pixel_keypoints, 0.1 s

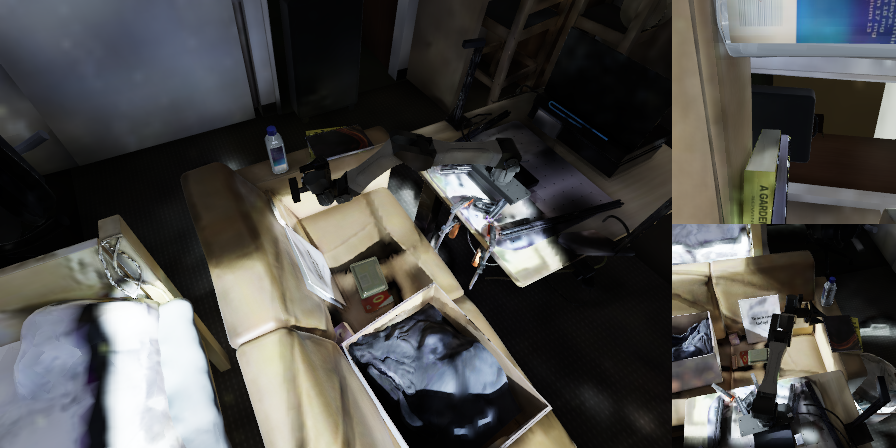R -51 -222 1306, -33 -69 65, -6 -67 -74, 46. Camera 877, 0 -59 -81

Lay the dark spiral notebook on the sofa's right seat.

R497435494487413492485394497
